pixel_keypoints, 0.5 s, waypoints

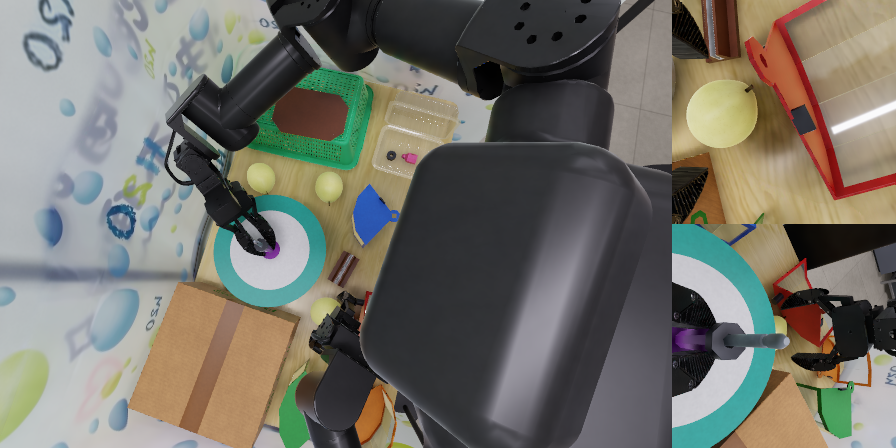R -155 50 774, 43 69 59, -80 59 -11, 18. L -16 224 856, -16 3 99, -58 81 -12, 92. Camera 973, 0 -16 -99

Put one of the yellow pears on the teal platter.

R414466504435532498426535502 L502656500479668500507606500
